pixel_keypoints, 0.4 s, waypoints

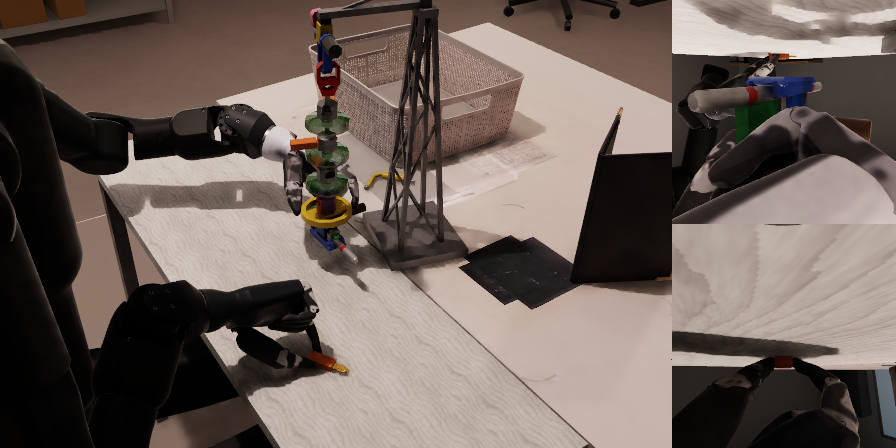R -26 173 929, 72 69 6, 44 -53 73, 15, tips 6 97 169, 9 138 178, -12 101 122, -23 102 121, -37 101 123. L -17 -26 1070, 2 65 -76, 100 -4 -1, 72, tips 29 91 164, 30 182 167, 30 111 106, 50 114 101, 65 118 97. Camera 683, -1 -82 -58

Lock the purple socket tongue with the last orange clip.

R406558479476652498482636487i500501500m500500500 L488404500515473500463476500t500500500i500500500m500500500
